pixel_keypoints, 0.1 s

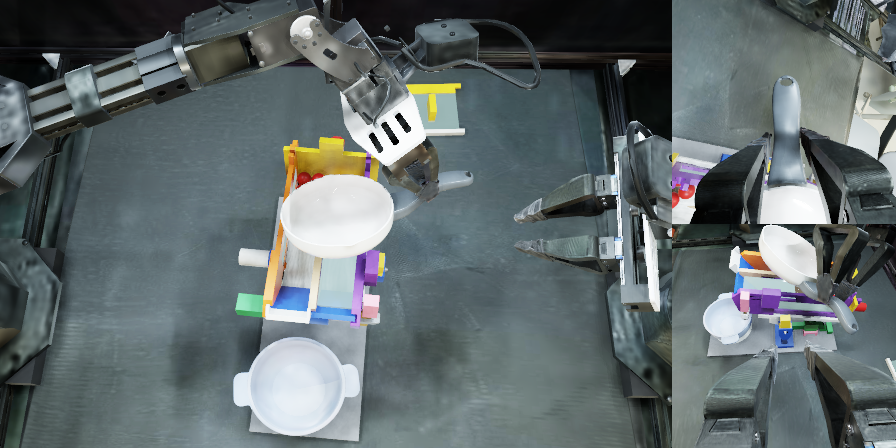R 180 8 594, -86 8 50, 11 -94 34, 20. L 91 -42 657, 56 56 61, 25 59 -77, 22. Camera 868, -1 -35 -94

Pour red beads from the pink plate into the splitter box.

R833497500690546498690480501 L509302478580421499572406473
